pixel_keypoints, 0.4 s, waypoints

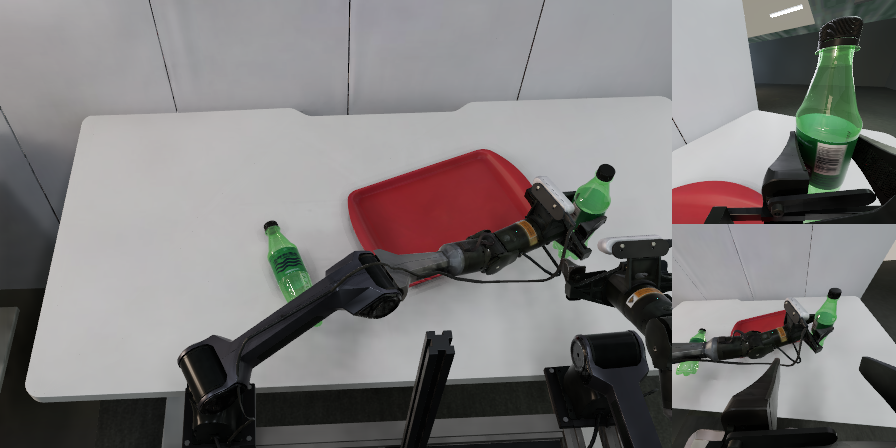R 409 62 1123, -12 -37 92, 99 -7 11, 99. L 461 -28 1330, 88 -36 31, 47 71 -52, 60. Camera 1216, 0 -59 -81

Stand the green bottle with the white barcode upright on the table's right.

R801613500 L693526518756507519734471513
